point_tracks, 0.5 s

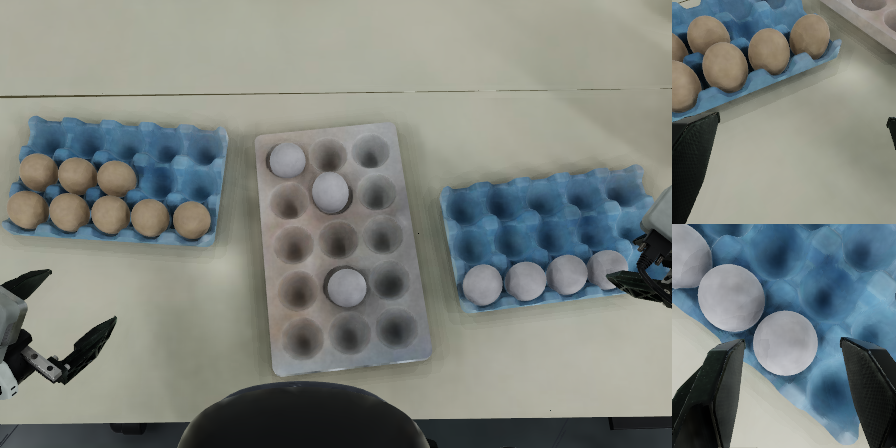R 306 38 681, -42 -8 90, 68 -68 26, 46. L -255 76 638, 49 -52 70, 83 52 -20, 81. Camera 725, 0 -35 -94
0: (743.8, 278.0, 0.572)
1: (612.0, 283.0, 0.672)
2: (648.0, 238.6, 0.689)
10: (-35.9, 387.4, 0.554)
11: (113.4, 330.5, 0.627)
12: (35.4, 274.4, 0.648)

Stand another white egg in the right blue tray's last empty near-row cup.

0: (665.6, 225.5, 0.579)
1: (537.3, 251.4, 0.663)
2: (557.8, 198.1, 0.684)
10: (-36.0, 387.4, 0.554)
11: (113.4, 330.6, 0.627)
12: (35.1, 274.2, 0.648)
